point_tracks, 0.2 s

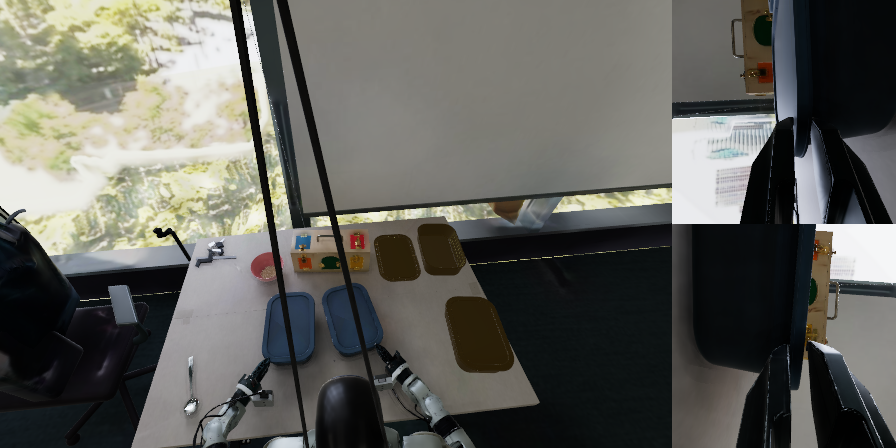R 134 394 924, -59 -49 65, -10 -75 -65, 8. L -214 430 901, 47 -55 69, -2 77 63, 9. Camera 1007, -2 -70 -72
0: (405.9, 378.5, 0.847)
1: (378.0, 349.3, 0.934)
2: (378.0, 345.2, 0.915)
10: (240.3, 399.4, 0.818)
11: (267.8, 364.2, 0.910)
12: (266.6, 359.9, 0.892)

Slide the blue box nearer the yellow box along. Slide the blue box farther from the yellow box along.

0: (408.4, 377.9, 0.848)
1: (378.8, 349.6, 0.930)
2: (378.8, 346.6, 0.917)
10: (236.5, 402.6, 0.813)
11: (264.5, 366.4, 0.902)
12: (263.6, 363.3, 0.890)
